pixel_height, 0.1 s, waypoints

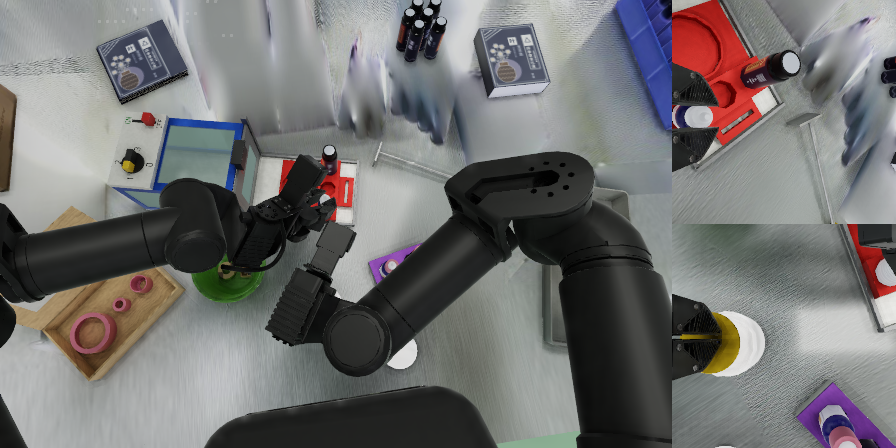R -29 738 46, 3 100 7, 90 0 -43, 5. L -22 735 256, 41 77 50, 78 0 -63, 21. Camera 830, 0 96 27, 100 0 0

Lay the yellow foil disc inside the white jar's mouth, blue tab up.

R324302089500500500495 L325200093500500500519
